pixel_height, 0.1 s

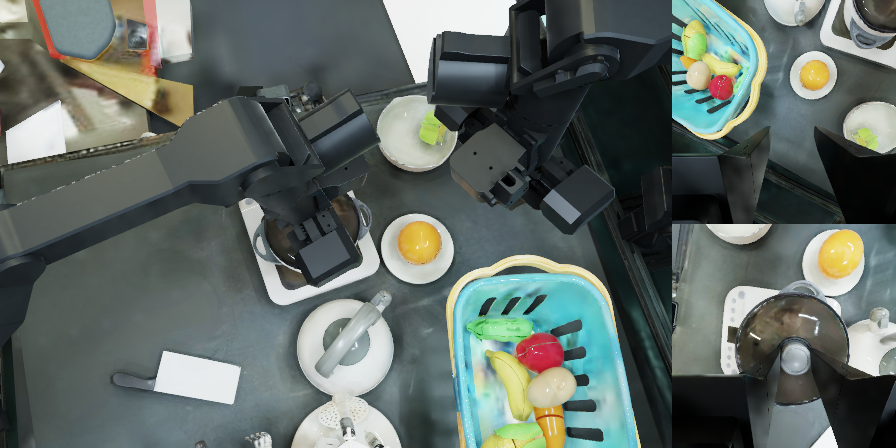R -23 657 227, 20 98 10, 47 -1 -88, 23. L 186 583 234, 0 98 -18, -62 15 77, 39. Camera 781, 1 95 31, 100 -1 0

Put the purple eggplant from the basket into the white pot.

R311217122500500499494 L501189198500500500499
